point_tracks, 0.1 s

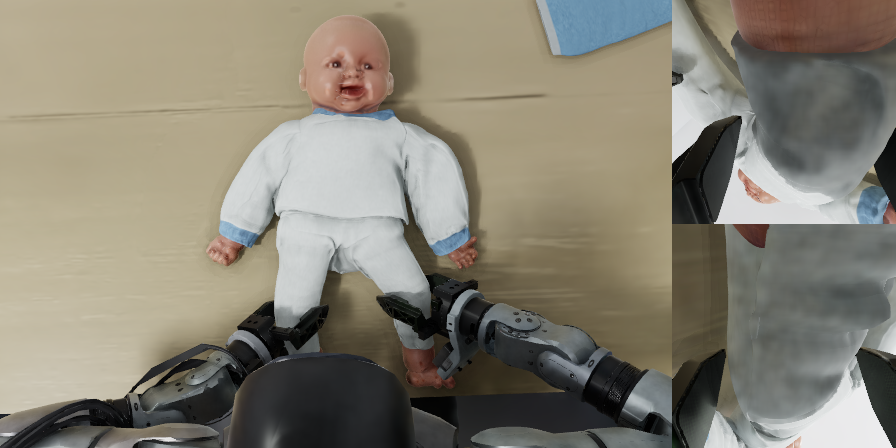R 88 85 820, -68 -24 69, -73 26 -63, 71. L -47 108 822, 55 -46 70, -79 -1 62, 69. Camera 861, -1 -12 -99
0: (481.3, 321.1, 0.737)
1: (426.3, 278.2, 0.849)
2: (379.6, 301.2, 0.792)
10: (239.2, 363.7, 0.738)
11: (275.0, 304.2, 0.849)
12: (326.6, 310.4, 0.794)

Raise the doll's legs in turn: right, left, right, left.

0: (480.8, 322.2, 0.738)
1: (416.2, 284.5, 0.837)
2: (390.2, 297.6, 0.806)
10: (239.9, 362.6, 0.740)
11: (286.2, 304.6, 0.838)
12: (314.7, 308.1, 0.808)
